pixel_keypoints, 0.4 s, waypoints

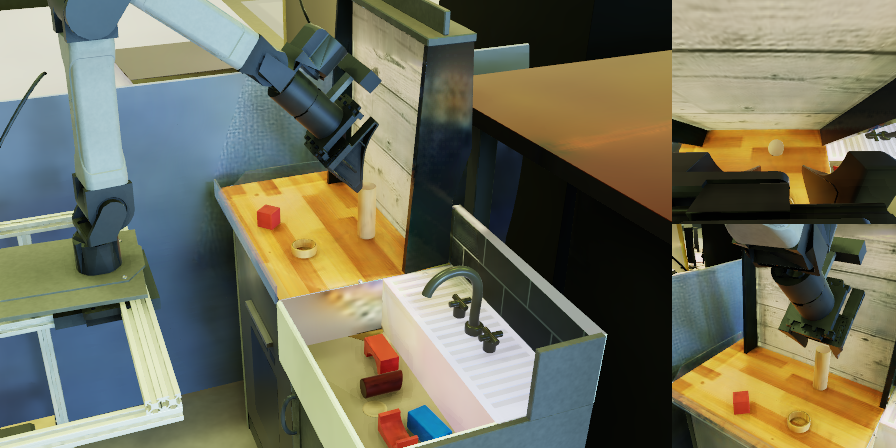R 18 -73 1287, 65 52 56, 35 45 -82, 62. Camera 761, 0 -88 -48

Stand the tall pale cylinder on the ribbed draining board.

R475400530515448527533478531
